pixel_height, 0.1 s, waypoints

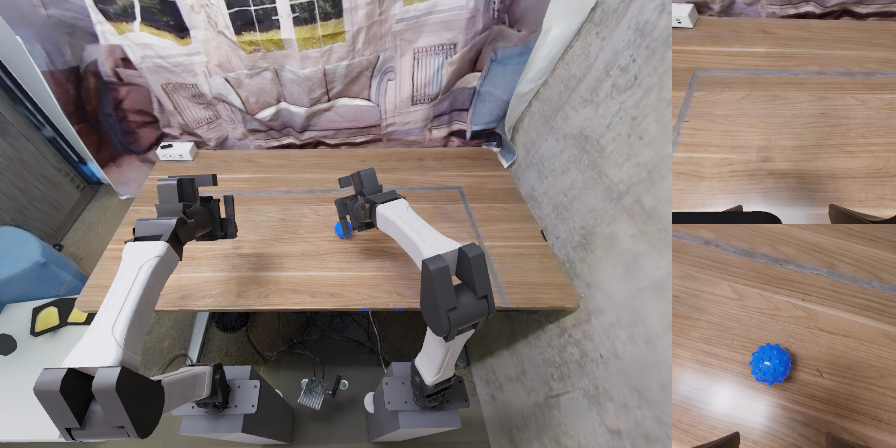R 61 687 526, -18 79 59, 95 -1 31, 73. L -297 591 445, 0 66 75, 100 -3 3, 74. Camera 814, -1 79 62, 100 1 0

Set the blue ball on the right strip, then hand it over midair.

R350229093495495499500
